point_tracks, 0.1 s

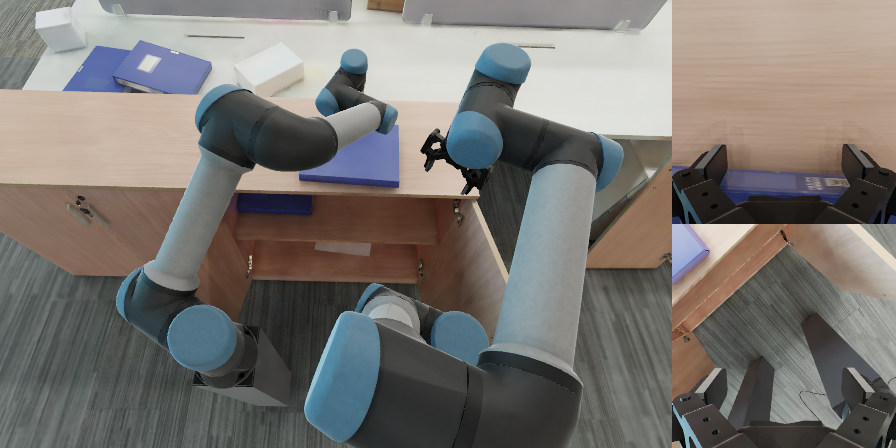R 240 -98 811, -5 50 86, 75 59 -30, 85. L 44 -356 1303, -2 32 95, 100 4 1, 85. Camera 1402, 2 -48 -88
0: (465.8, 140.5, 0.707)
1: (426.6, 165.9, 0.827)
2: (467.4, 192.5, 0.795)
10: (350.8, 99.8, 1.189)
11: (363.7, 122.4, 1.304)
12: (333.6, 121.2, 1.302)

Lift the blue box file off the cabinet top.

0: (465.8, 140.6, 0.707)
1: (426.6, 165.9, 0.827)
2: (467.4, 192.6, 0.795)
10: (349.9, 102.2, 1.178)
11: (363.1, 124.5, 1.292)
12: (332.8, 123.4, 1.291)
